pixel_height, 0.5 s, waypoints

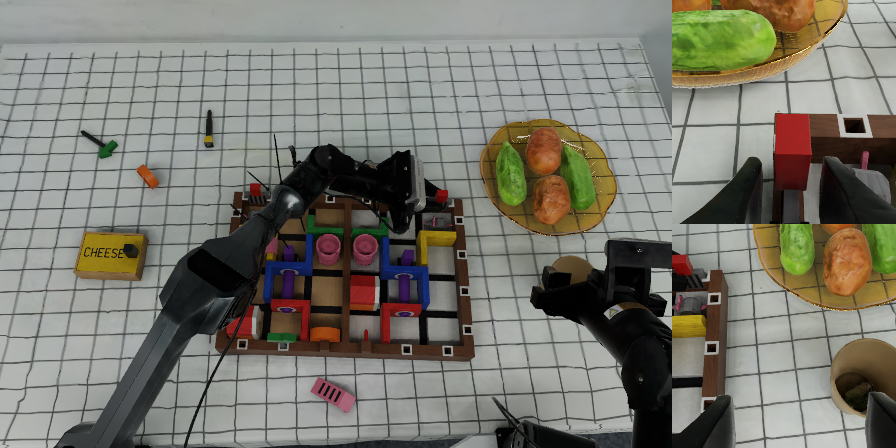R 311 625 218, 5 74 67, 100 -1 -6, 53. L 186 807 420, 90 44 -2, -2 0 -100, 23. Camera 866, 2 91 42, 100 -2 0

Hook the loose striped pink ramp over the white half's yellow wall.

R572276240499500500501 L435199062500499500501
